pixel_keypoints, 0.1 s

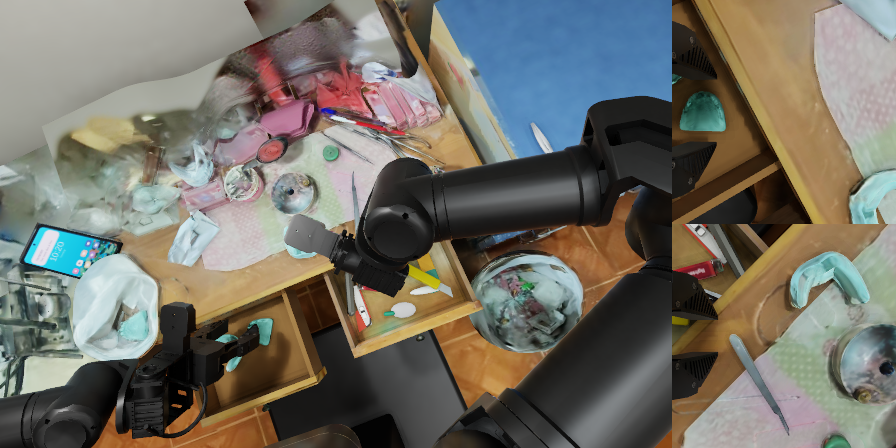R 63 35 734, 7 -3 100, 37 -93 -5, 32. L -200 218 778, 23 -10 97, 97 8 -22, 60. Camera 769, -16 -17 -97

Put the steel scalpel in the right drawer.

R530526501523538501537499499 L366689481418656481383649485
